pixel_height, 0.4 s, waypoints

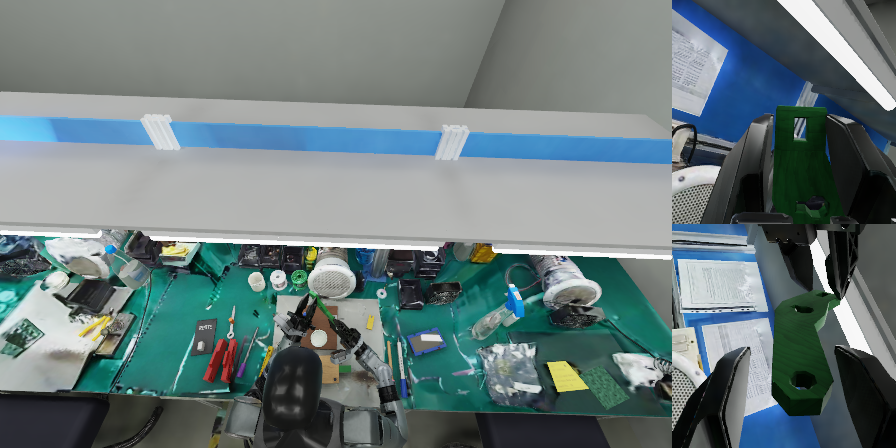R 12 863 321, -70 -45 56, 30 -89 -34, 46. L -59 785 360, 41 -52 75, 68 -37 -63, 29. Camera 1090, 2 76 64, 100 -2 0

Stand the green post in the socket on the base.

R329315239499501501499 L311299304500500500471
